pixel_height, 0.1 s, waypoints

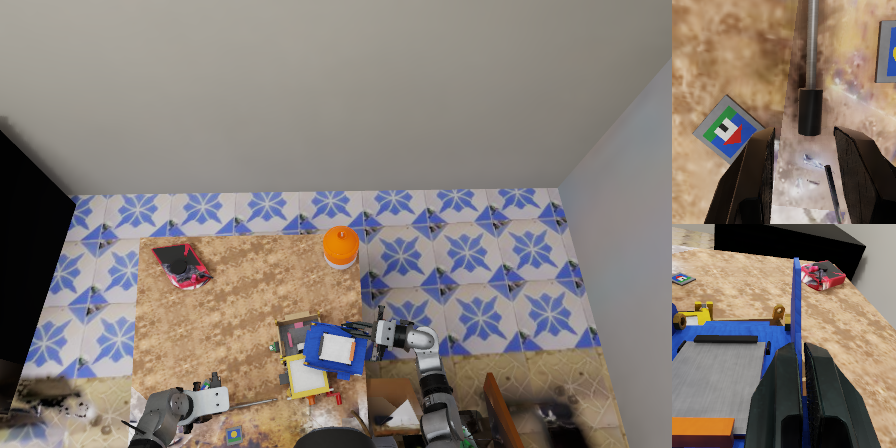R 38 1017 245, -97 11 20, 17 -21 96, 3. L -259 1098 84, 25 97 6, 20 1 -98, 27. Camera 1146, 1 90 44, 100 -2 0

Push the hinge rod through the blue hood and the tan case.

R346328128501500500497 L208412044498500502501
